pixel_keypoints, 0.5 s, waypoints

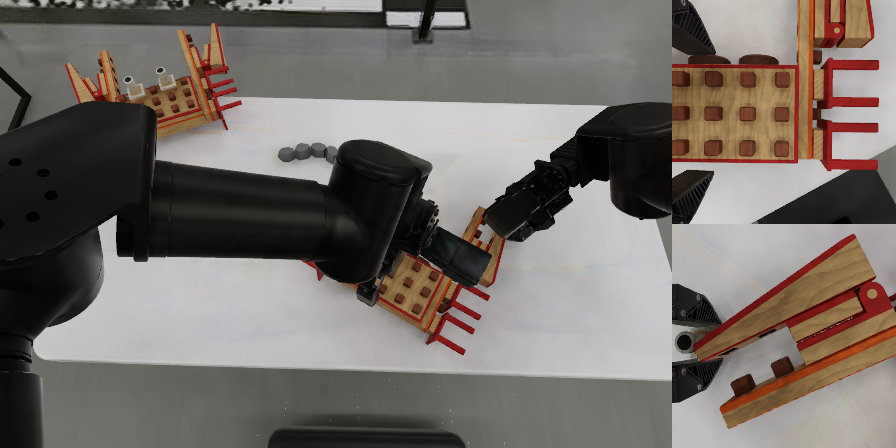R 339 6 780, 0 39 92, -58 -75 32, 31. L 88 83 677, 9 44 89, -52 79 -33, 103. Camera 740, 0 -39 -92

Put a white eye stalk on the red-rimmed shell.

R720433377689488402681476390 L513521462500611467535520469
